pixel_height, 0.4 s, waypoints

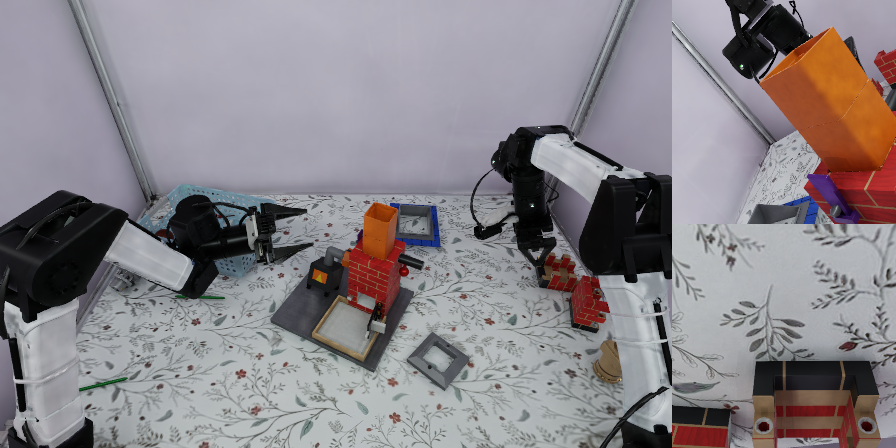R 417 576 616, 32 94 -9, 21 2 98, 92. L -64 470 551, 98 -7 18, 19 62 -76, 61. Camera 678, 0 64 77, 100 1 0

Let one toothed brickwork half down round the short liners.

R539244093504502497501 L303229208500500500501
